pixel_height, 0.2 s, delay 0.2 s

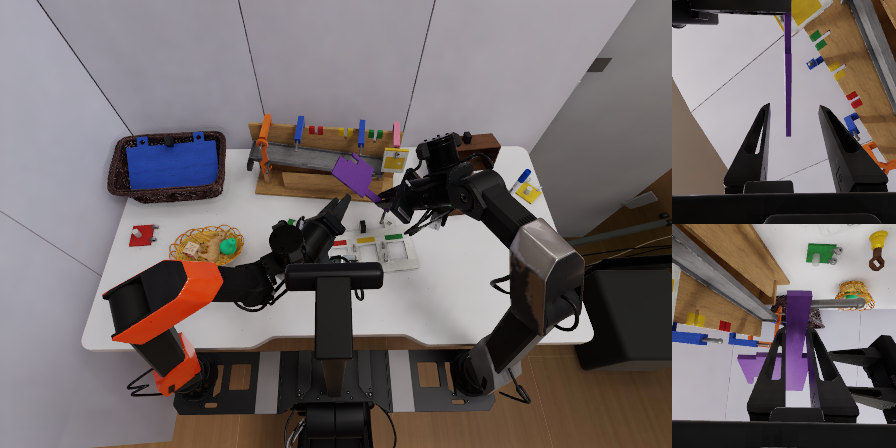R 99 650 435, -64 70 33, -39 8 -92, 16. L 12 619 412, 51 3 86, -53 80 28, 40. Camera 855, 0 87 50, 100 0 0

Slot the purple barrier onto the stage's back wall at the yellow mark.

R381200205500500500484 L345195238499499500490
